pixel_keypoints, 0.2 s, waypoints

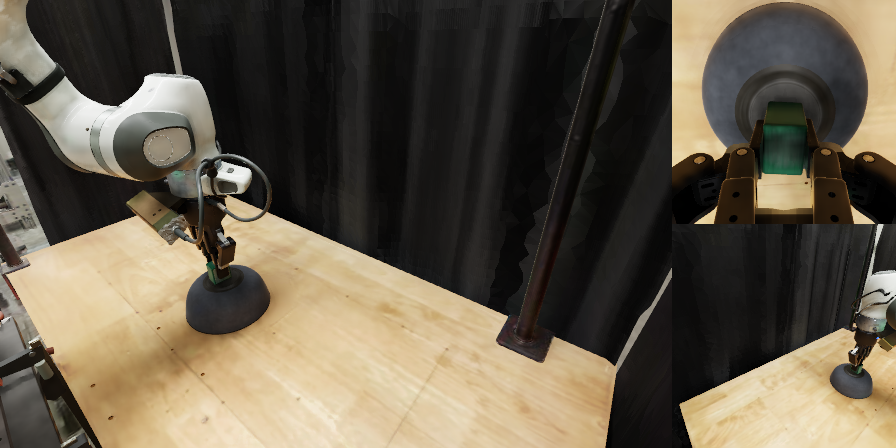R -229 87 661, 2 87 49, 72 33 -62, 28. Camera 489, -2 -87 -49

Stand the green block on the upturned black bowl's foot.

R373485509383562496389569523
